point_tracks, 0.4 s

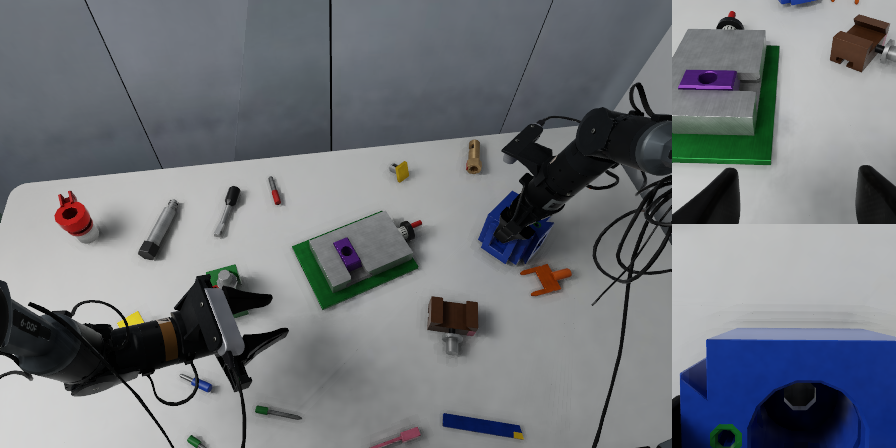R 299 -10 772, -18 45 87, 70 -57 44, 87. L -91 128 643, 82 -10 57, 45 73 -51, 52. Camera 710, 0 -55 -83
0: (560.9, 178.9, 0.667)
1: (499.6, 236.6, 0.748)
2: (533.8, 200.0, 0.795)
10: (182.9, 338.0, 0.575)
11: (280.5, 339.5, 0.625)
12: (260.6, 295.6, 0.662)

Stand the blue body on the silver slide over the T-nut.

0: (568.2, 166.0, 0.654)
1: (510.3, 214.4, 0.749)
2: (532.7, 191.4, 0.775)
10: (182.9, 337.9, 0.575)
11: (280.4, 339.2, 0.625)
12: (260.6, 295.7, 0.662)
